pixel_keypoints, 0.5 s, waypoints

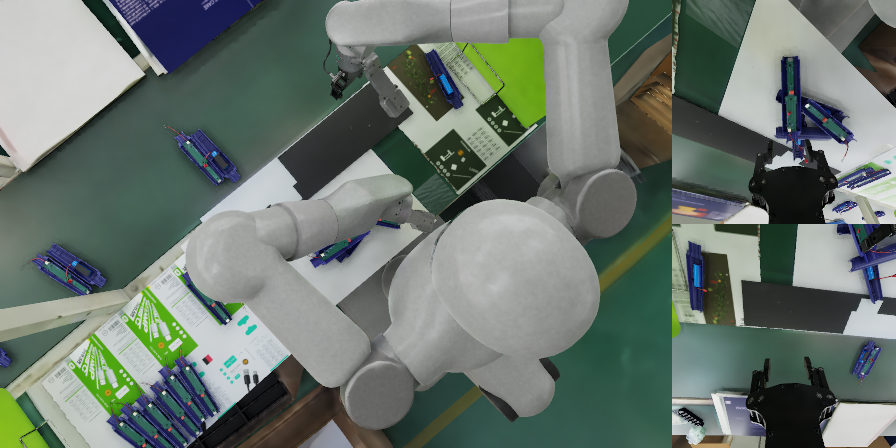R 28 -307 1082, 0 7 100, -67 74 -5, 56. L 47 -39 1175, -17 -1 98, -23 97 -3, 52. Camera 1274, 0 -7 -100

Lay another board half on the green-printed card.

R514258500 L530483547514505543522459541
